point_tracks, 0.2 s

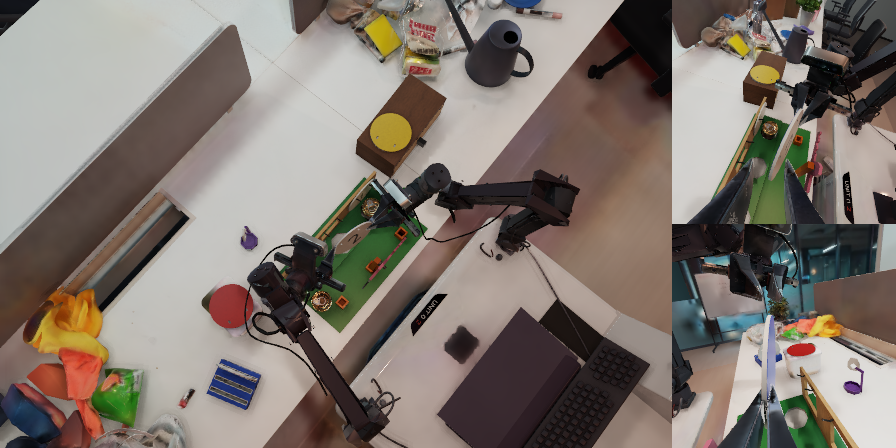R 81 4 1293, -81 55 -22, -59 -74 32, 4. L -19 54 1205, 50 -61 61, 87 39 -32, 24. Camera 1498, 0 -24 -97
0: (409.7, 198.2, 1.320)
1: (373.3, 229.5, 1.290)
2: (367.1, 222.0, 1.297)
10: (297.8, 286.1, 1.132)
11: (336.0, 252.8, 1.198)
12: (318.9, 244.8, 1.212)

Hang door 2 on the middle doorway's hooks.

0: (412.1, 195.8, 1.326)
1: (379.0, 229.3, 1.291)
2: (373.1, 223.4, 1.297)
10: (298.3, 284.6, 1.141)
11: (341.3, 254.1, 1.197)
12: (325.4, 243.5, 1.212)
